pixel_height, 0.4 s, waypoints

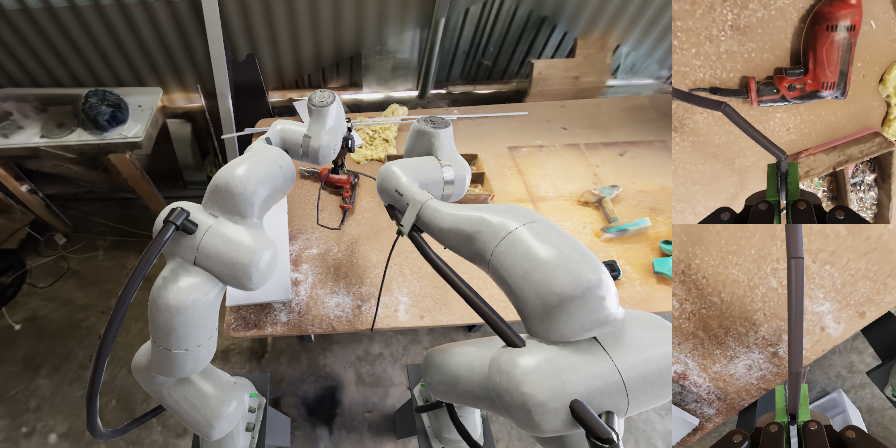R 161 815 509, -6 99 -11, 82 -2 -57, 8. L -3 866 785, 13 97 22, 19 -24 95, 7. Camera 1112, -2 84 55, 100 3 0

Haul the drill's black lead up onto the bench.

R448213275496556509493 L351182220495501502494
